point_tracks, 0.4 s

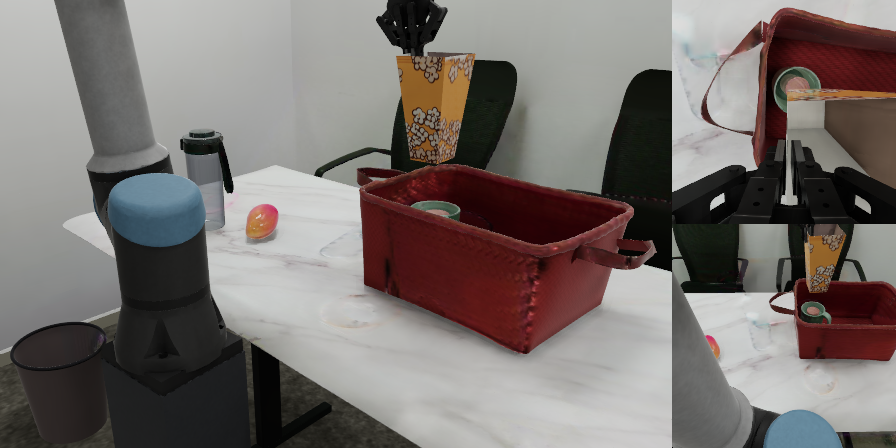R 128 -272 1019, 10 96 26, 74 10 -66, 5. Camera 470, 0 -94 -35
0: (408.5, -17.6, 0.988)
1: (407.6, 60.1, 1.027)
2: (420.0, 58.9, 1.011)

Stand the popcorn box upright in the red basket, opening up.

0: (468.2, 6.3, 0.940)
1: (464.9, 86.7, 0.980)
2: (478.7, 86.0, 0.963)
